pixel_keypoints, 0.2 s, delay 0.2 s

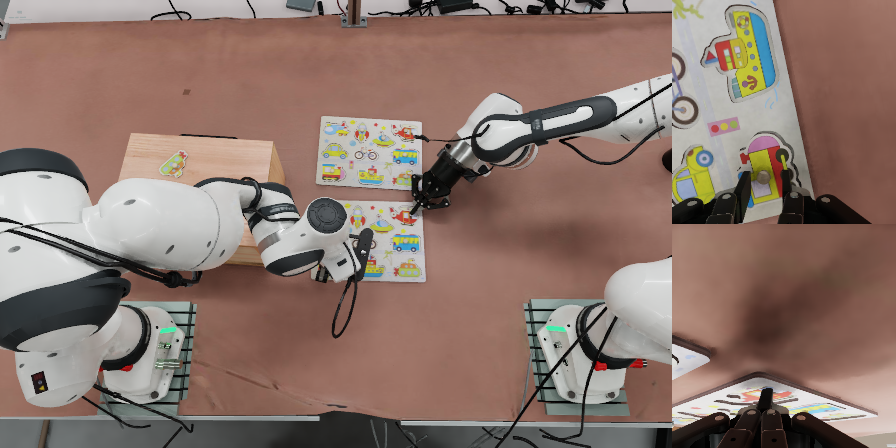R 211 -36 1087, -53 72 45, 70 67 -24, 0. L -21 100 1033, -1 33 94, -24 92 -33, 30. Camera 1041, -2 -31 -95

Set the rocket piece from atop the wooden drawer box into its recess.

R601432521571479520576485520 L486516368486553384489526383
